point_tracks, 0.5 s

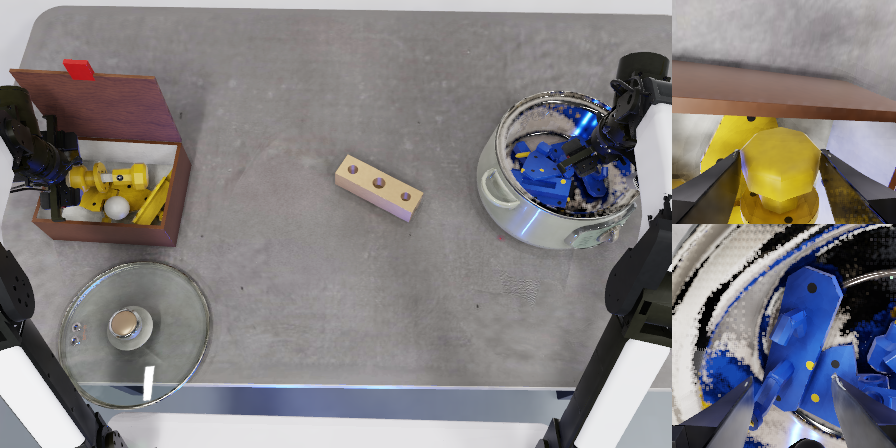R 423 -116 915, 14 15 98, -88 47 5, 46. L -435 -78 935, 1 12 99, -11 -99 12, 47. Camera 882, 1 -41 -91
0: (618.4, 131.1, 0.798)
1: (610.3, 144.0, 0.914)
2: (574.0, 163.3, 0.917)
10: (39.9, 161.1, 0.816)
11: (77.0, 158.7, 0.939)
12: (79.0, 197.5, 0.930)

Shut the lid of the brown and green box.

0: (618.4, 131.2, 0.798)
1: (610.6, 143.9, 0.914)
2: (573.7, 163.5, 0.917)
10: (33.5, 160.4, 0.818)
11: (73.4, 170.4, 0.938)
12: (73.8, 183.0, 0.935)
